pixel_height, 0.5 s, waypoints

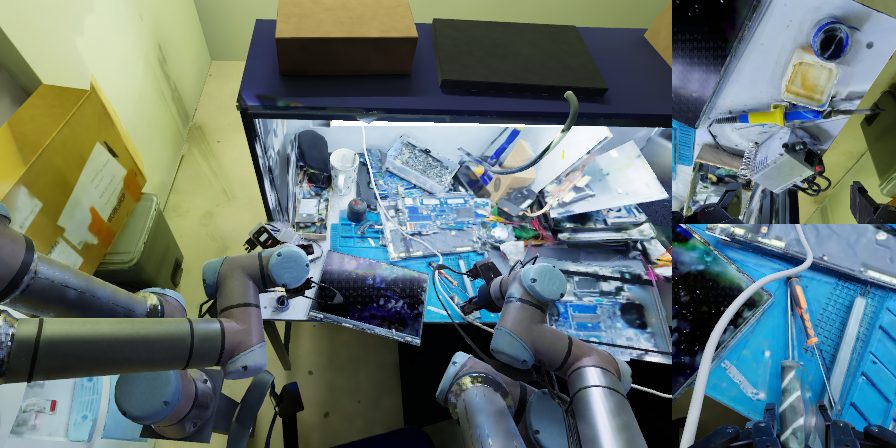R 373 927 343, -10 97 22, 90 0 44, 35. L -125 860 458, -17 82 55, -95 1 -31, 87. Camera 992, 2 84 54, 100 -2 0

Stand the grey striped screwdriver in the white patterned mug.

R470304065500500500499 L274257121500497501501
